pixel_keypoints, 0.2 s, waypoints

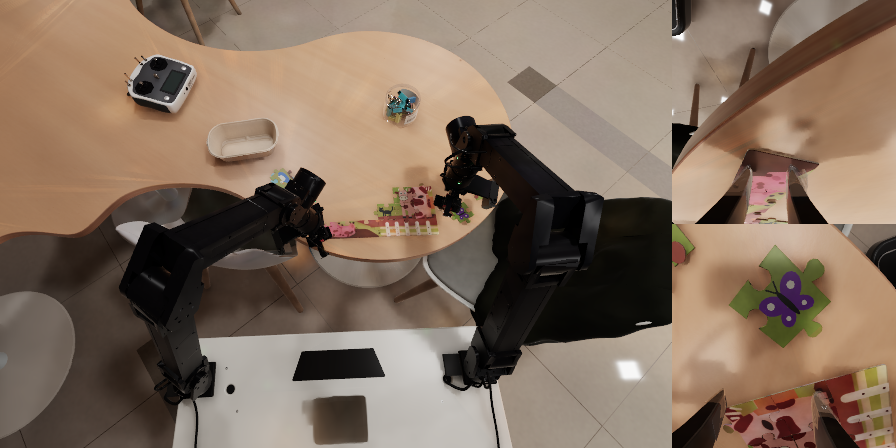R 274 -66 855, 0 39 92, -36 86 -36, 55. L -31 16 850, 33 25 91, -36 -85 37, 23. Camera 805, -1 -39 -92

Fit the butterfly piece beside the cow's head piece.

R636427508624449504612478511 L468491500485501498490519502
